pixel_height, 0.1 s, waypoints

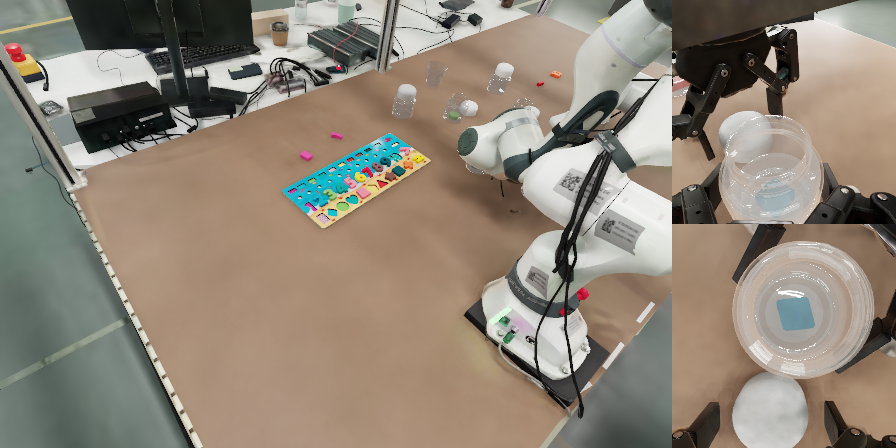R 712 755 890, -1 100 0, -81 0 58, 87. L 654 735 837, 84 50 18, 21 0 -98, 77. Camera 775, 6 75 66, 100 -8 0

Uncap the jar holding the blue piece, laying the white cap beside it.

R558165070500499499501 L540184040500501499511
